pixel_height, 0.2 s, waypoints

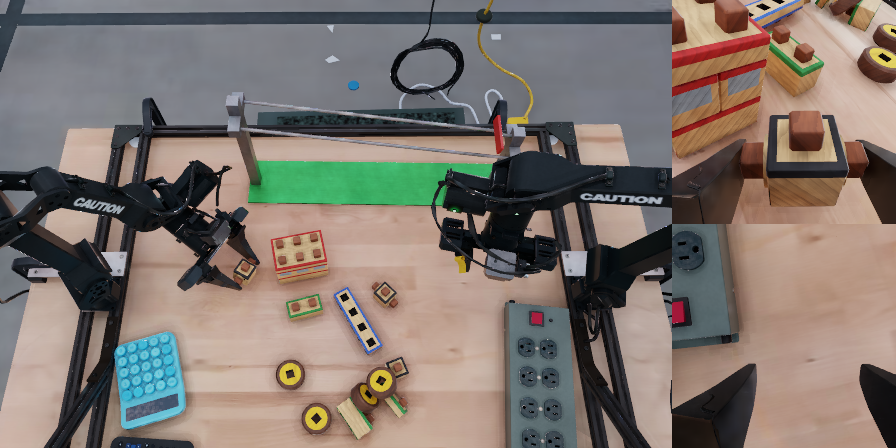R 242 893 315, -5 97 -25, -98 0 22, 56. L -184 973 337, 72 49 -48, -45 -20 -87, 58. Camera 1023, -1 91 41, 100 1 0

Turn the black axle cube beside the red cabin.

R486268130500500500501 L252279025513506474459
